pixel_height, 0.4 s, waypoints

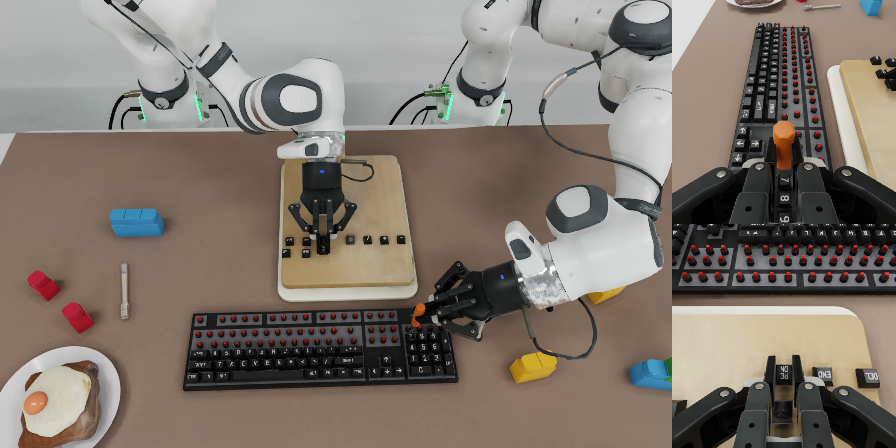R -9 823 540, 3 67 -74, -100 0 -4, 16. L 157 753 366, -82 58 -3, -4 0 100, 14. Camera 876, 2 81 59, 100 -2 0

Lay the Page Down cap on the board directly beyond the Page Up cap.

R325248049500501500515 L424314123500500500486
